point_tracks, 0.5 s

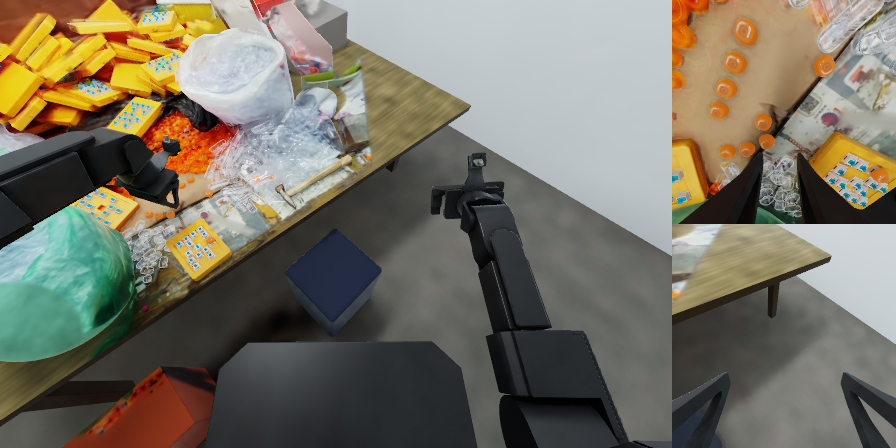R 287 -82 642, 7 -46 89, 99 -6 -11, 99. L -387 -51 628, -1 50 87, 96 26 -14, 30. Base. Camera 584, 2 -49 -87
0: (477.0, 210.0, 0.536)
1: (431.3, 190.9, 0.649)
2: (483.7, 187.5, 0.636)
10: (136.2, 166.8, 0.524)
11: (178.3, 204.8, 0.625)
12: (159.4, 199.5, 0.632)
base: (0.000, 0.000, 0.000)

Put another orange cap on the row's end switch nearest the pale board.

0: (476.9, 210.0, 0.536)
1: (431.2, 191.0, 0.649)
2: (483.7, 187.5, 0.636)
10: (134.4, 166.7, 0.540)
11: (176.1, 203.6, 0.640)
12: (157.1, 198.7, 0.647)
